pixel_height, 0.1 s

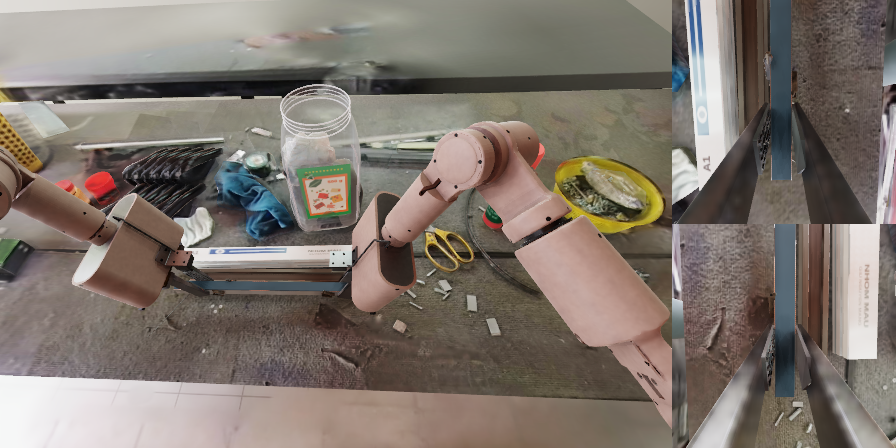R -8 511 234, -37 93 2, 4 -1 100, 18. L -275 509 244, 38 93 -1, -4 1 -100, 18. Camera 573, -4 80 59, 100 5 0

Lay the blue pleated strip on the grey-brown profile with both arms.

R347287062500500500486 L202286063500500500486
